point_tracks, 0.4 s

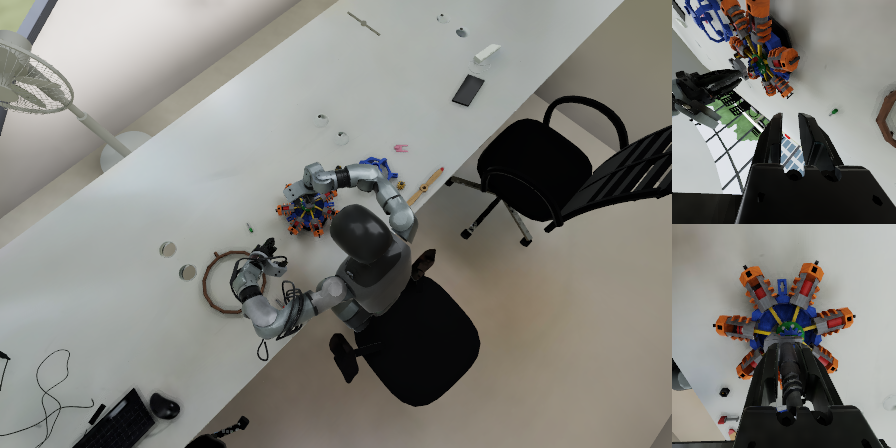R -104 -87 1187, -23 41 88, -47 -84 27, 17. L -219 59 1120, 18 -51 84, -62 61 50, 17. Camera 1235, -1 -30 -95
0: (312.0, 181.4, 1.080)
1: (308.8, 203.5, 1.182)
2: (304.1, 194.9, 1.191)
10: (256.5, 263.8, 1.019)
11: (267.3, 245.0, 1.129)
12: (273.1, 238.6, 1.111)

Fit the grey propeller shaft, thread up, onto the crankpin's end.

0: (312.2, 182.3, 1.088)
1: (307.9, 202.2, 1.191)
2: (305.4, 197.6, 1.196)
10: (256.5, 263.9, 1.019)
11: (267.3, 245.0, 1.129)
12: (273.1, 238.5, 1.111)
